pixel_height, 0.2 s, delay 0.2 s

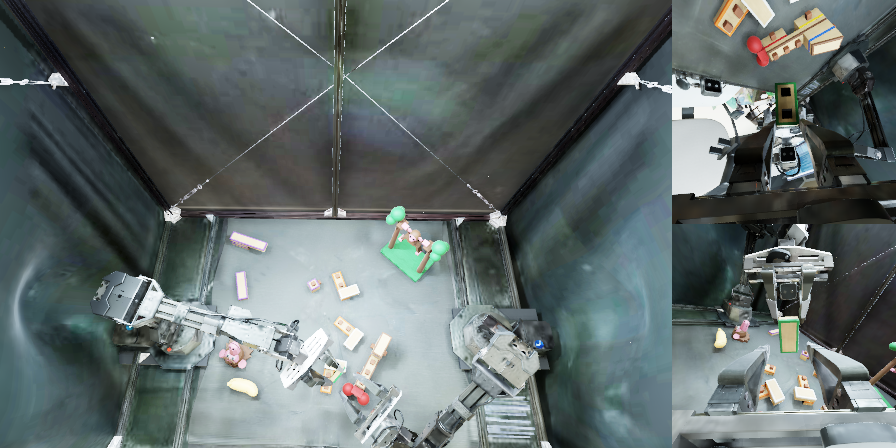R 49 1033 68, -76 -7 65, 63 -35 69, 49. L 10 1001 89, 66 71 -24, 63 -36 69, 30. Camera 1241, 1 89 45, 100 -2 0

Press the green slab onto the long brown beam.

R341376208502500501502 L334375241500500500470
